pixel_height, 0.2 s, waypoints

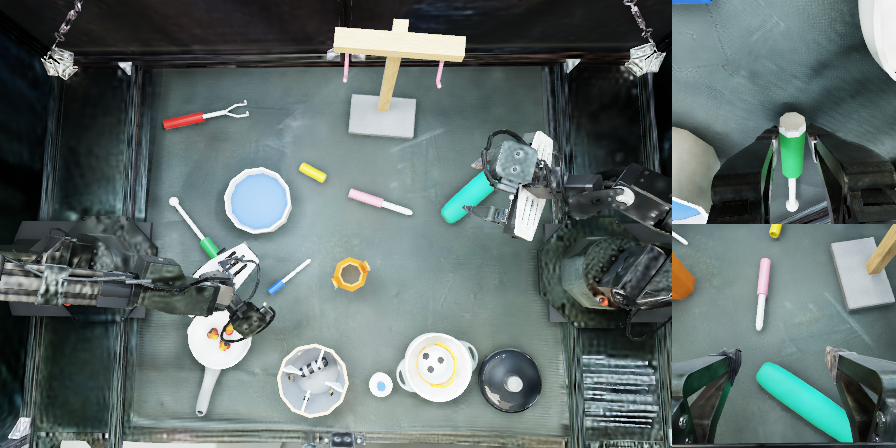R 203 680 137, -62 76 17, 26 0 97, 64. L -241 823 15, -16 97 19, -76 0 -65, 20. Camera 843, -3 99 11, 100 3 0

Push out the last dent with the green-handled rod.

R474187163500500500501 L222264017500500501480
